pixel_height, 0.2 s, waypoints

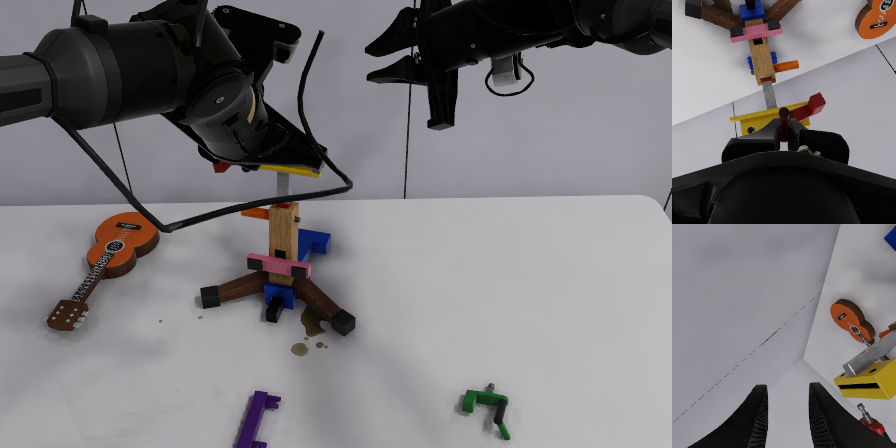R 45 326 674, -71 52 47, 6 71 -70, 22. L -83 371 578, 5 75 66, -93 -21 30, 6. Camera 618, 0 62 78, 100 0 0

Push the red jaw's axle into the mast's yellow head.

R324081274457491525501 L248152245499498502494
